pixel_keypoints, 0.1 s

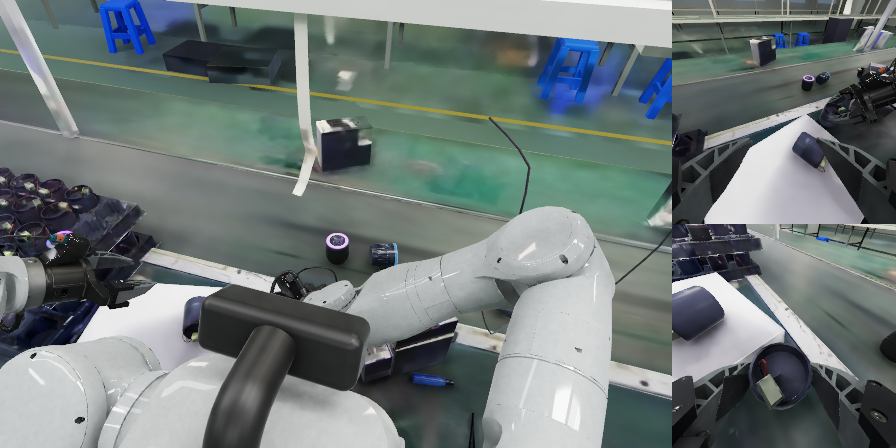R -118 176 852, -52 8 85, 74 -46 49, 62. L -363 91 736, 54 2 84, 76 43 -49, 79. Camera 774, 0 -73 -68

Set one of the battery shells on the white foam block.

R470636505437635516453619492
